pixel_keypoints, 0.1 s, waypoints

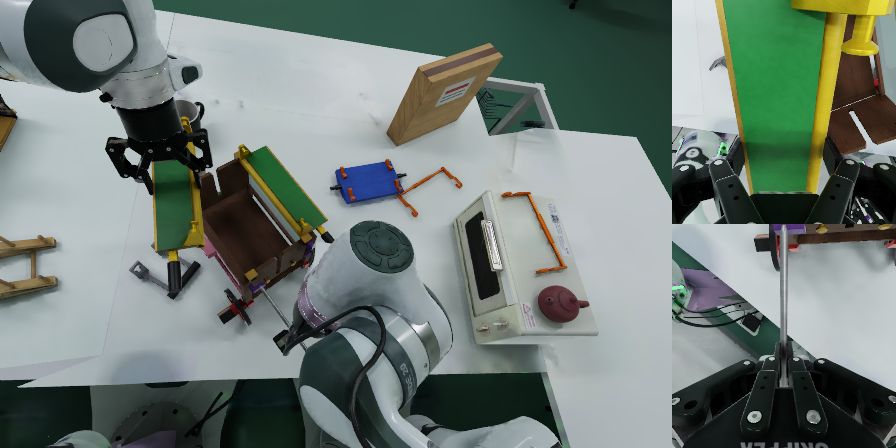R -72 200 618, -35 52 78, 70 -41 59, 7. L -275 -63 583, -8 67 74, 96 -16 24, 72. Camera 868, 19 -42 -89

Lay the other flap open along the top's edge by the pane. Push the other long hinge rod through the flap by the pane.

R481634499457669503465659497 L330390510368469505339484511
